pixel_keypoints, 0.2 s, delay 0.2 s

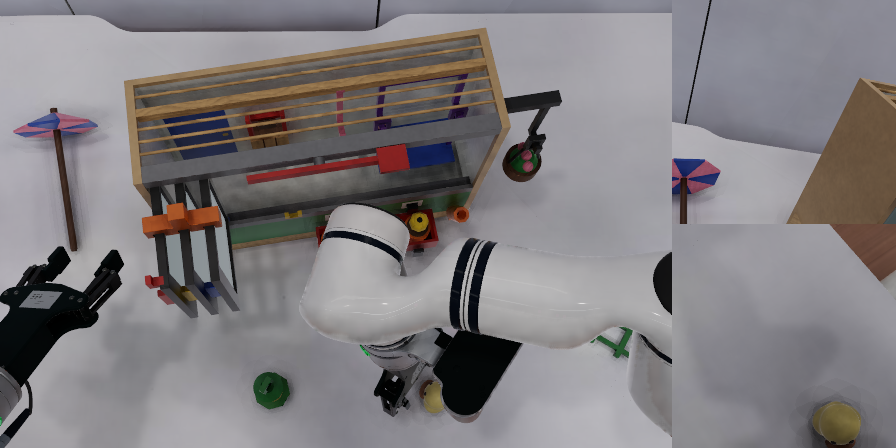R 84 160 799, 22 41 88, -55 80 -24, 53. L -233 38 699, 30 -63 72, 93 4 -36, 53. Camera 868, 0 -30 -96

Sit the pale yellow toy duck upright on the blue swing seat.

R581706524614701521577794520 L169708500284564499216557501
